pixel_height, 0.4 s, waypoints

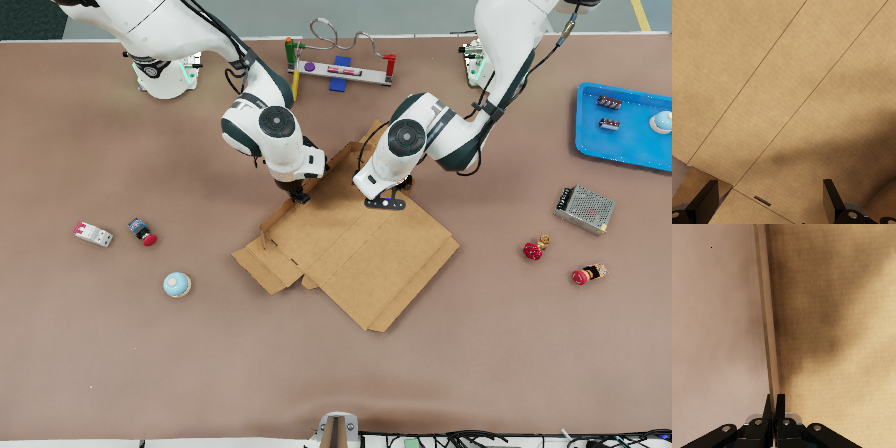R -125 998 452, 0 100 0, 68 0 -73, 4. L 101 970 463, -7 98 17, -99 -8 8, 85. Camera 1044, -1 94 35, 100 1 0

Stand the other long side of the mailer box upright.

R294199031500504500496 L402175077480571498499
